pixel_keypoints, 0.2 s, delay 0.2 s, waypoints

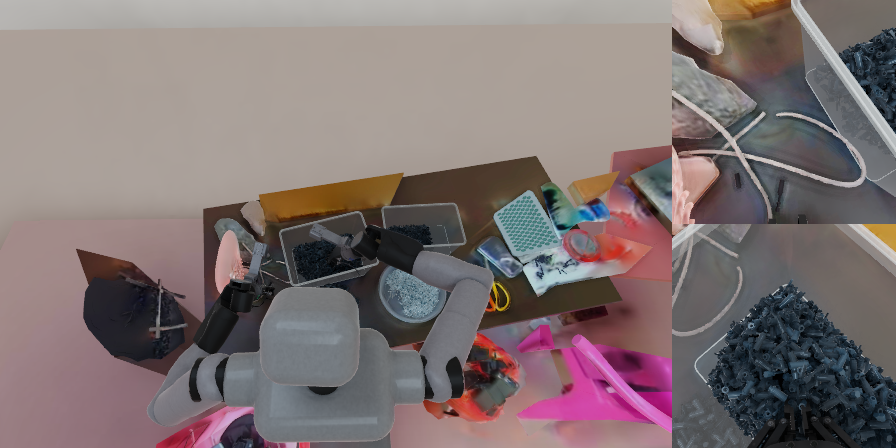R -27 122 1324, -44 24 87, 46 -77 44, 6. L -243 223 1286, 9 11 99, 98 17 -11, 20. Camera 1284, 0 -50 -87

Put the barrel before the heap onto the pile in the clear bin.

R508542500490557498495544502 L421597508436595508425592508
